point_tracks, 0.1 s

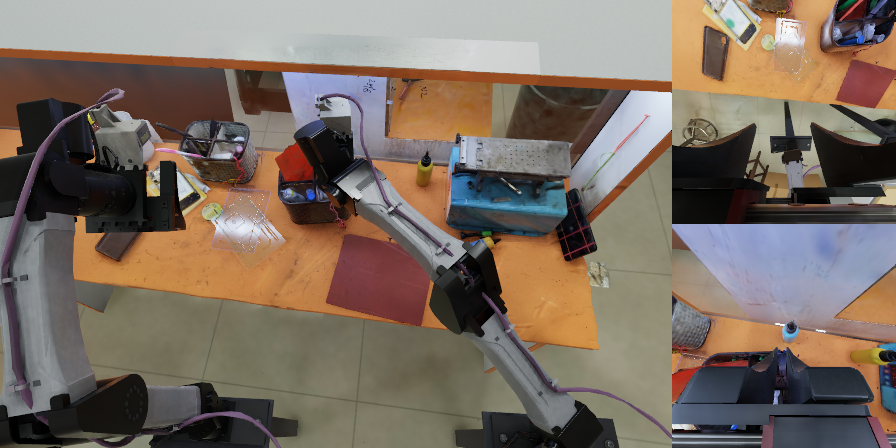R 3 -158 895, 3 -58 82, 100 -4 -7, 13. L -291 -4 645, 11 -1 99, 99 -2 -11, 87. Camera 854, -8 -45 -89
0: (335.7, 179.3, 0.798)
1: (330.2, 153.2, 0.897)
2: (344.8, 152.5, 0.894)
10: (102.5, 221.8, 0.526)
11: (185.9, 221.2, 0.640)
12: (122.7, 222.3, 0.651)

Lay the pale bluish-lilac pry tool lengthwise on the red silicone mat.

0: (335.4, 178.8, 0.792)
1: (332.6, 151.6, 0.889)
2: (341.7, 151.2, 0.888)
10: (102.5, 221.8, 0.526)
11: (185.9, 221.1, 0.639)
12: (122.7, 222.2, 0.651)
